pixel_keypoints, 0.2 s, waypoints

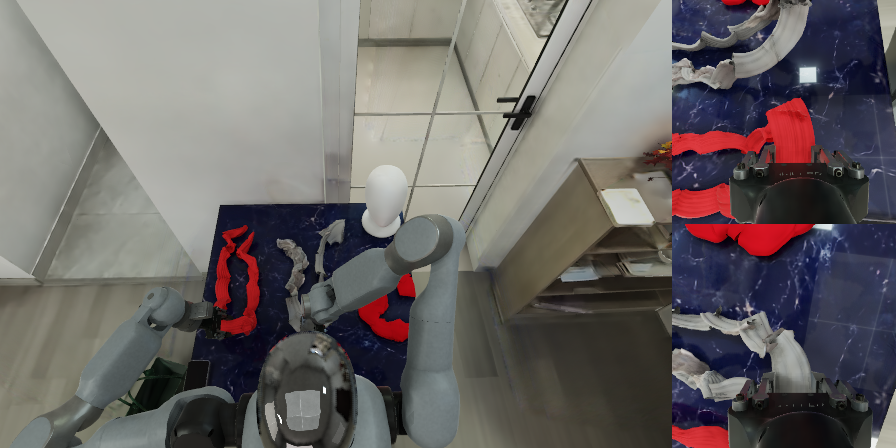R -68 336 1223, -13 47 87, 19 88 -44, 42. L -326 332 1198, 39 39 83, 7 89 -45, 40. Camera 1344, 0 -55 -84

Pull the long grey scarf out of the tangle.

R485654505480665495481674510 L375660507400675512400665497
